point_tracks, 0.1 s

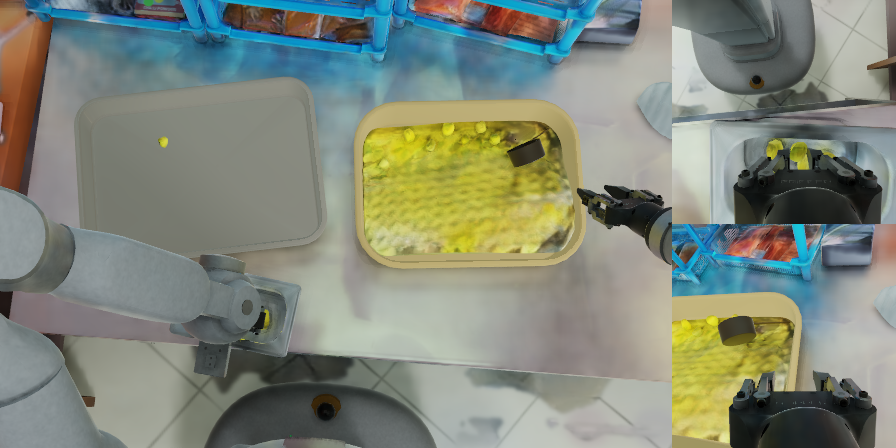R 399 -53 1288, -27 -35 90, 96 -11 25, 46. L -149 153 1306, 0 20 98, -99 -16 3, 21. Camera 1353, 0 -20 -98
0: (641.2, 216.0, 1.180)
1: (575.6, 191.8, 1.279)
2: (613.3, 187.7, 1.296)
10: (231.8, 314.8, 1.188)
11: (227.8, 319.6, 1.306)
12: (253.8, 324.0, 1.305)

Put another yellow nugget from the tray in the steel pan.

0: (641.3, 216.1, 1.180)
1: (575.6, 191.9, 1.279)
2: (613.5, 187.7, 1.296)
10: (231.7, 314.8, 1.187)
11: (223.0, 318.7, 1.305)
12: (258.5, 324.8, 1.304)
